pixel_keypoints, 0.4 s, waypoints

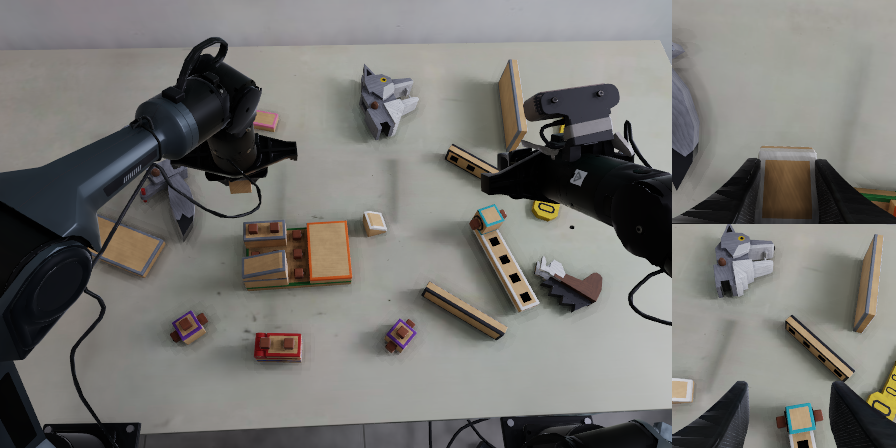R 226 -77 583, -15 -30 94, 98 -16 11, 42. L -141 -72 712, -10 29 95, 99 -8 13, 30. Camera 717, 2 -44 -90

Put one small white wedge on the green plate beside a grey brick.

R751437500661410500714398501 L405380487424442483411438493
